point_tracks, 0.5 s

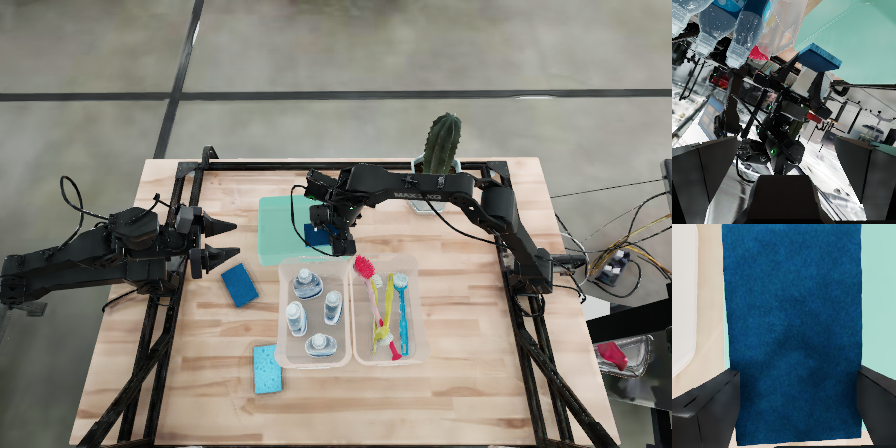R -4 21 922, -24 43 87, -8 -90 43, 54. L -220 33 775, 94 -5 33, -30 -58 76, 79. Camera 928, -1 -42 -91
0: (347.0, 210.4, 0.817)
1: (335.6, 245.7, 0.906)
2: (333.2, 219.3, 0.937)
10: (172.4, 243.3, 0.736)
11: (231.7, 225.9, 0.813)
12: (235.5, 254.1, 0.738)

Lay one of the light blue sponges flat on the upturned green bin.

0: (347.0, 211.4, 0.822)
1: (335.2, 244.9, 0.912)
2: (333.1, 221.5, 0.940)
10: (172.4, 243.3, 0.736)
11: (231.7, 225.8, 0.813)
12: (235.5, 254.2, 0.737)
